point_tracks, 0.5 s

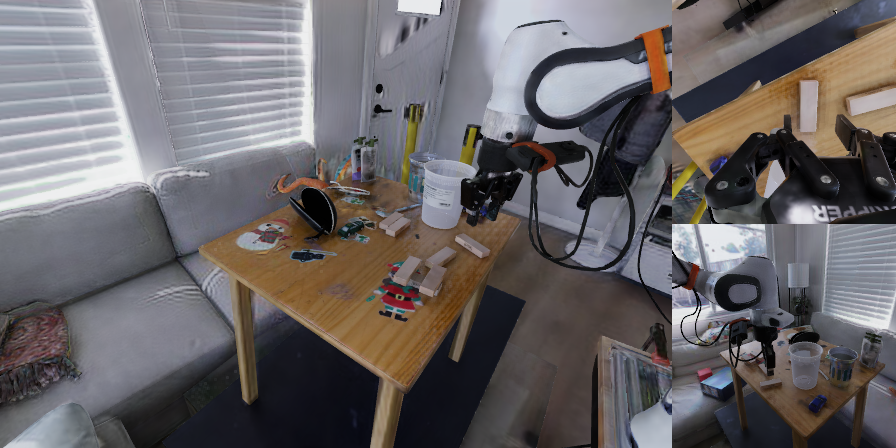R 304 -12 685, -2 86 51, -90 20 -38, 52. Camera 404, 2 -86 -50
0: (497.6, 163.0, 0.624)
1: (494.5, 214.8, 0.699)
2: (469.0, 221.5, 0.672)

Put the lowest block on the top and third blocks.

0: (489.1, 185.5, 0.649)
1: (486.8, 233.0, 0.725)
2: (462.6, 240.7, 0.696)
